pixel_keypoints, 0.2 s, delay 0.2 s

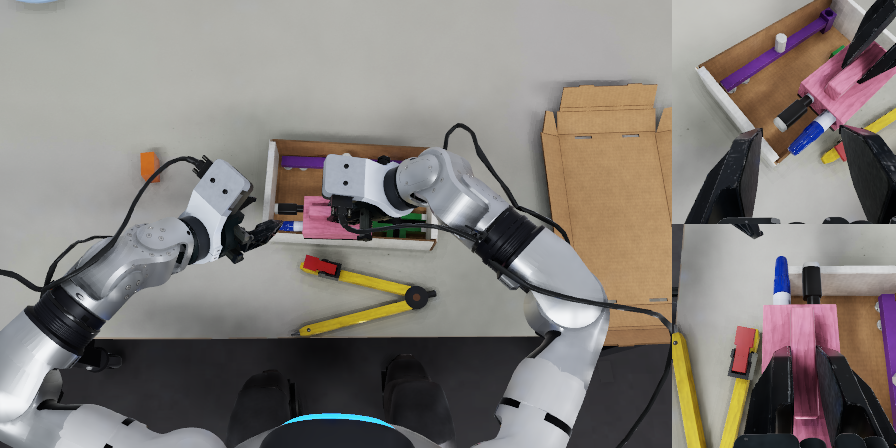R -1 -16 866, -66 21 72, 4 -95 31, 14. L -90 -13 843, 59 -26 77, 71 61 -35, 45. Camera 938, 0 -28 -96

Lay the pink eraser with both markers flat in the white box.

R562436504493480508494458503 L329505508411474521371442514
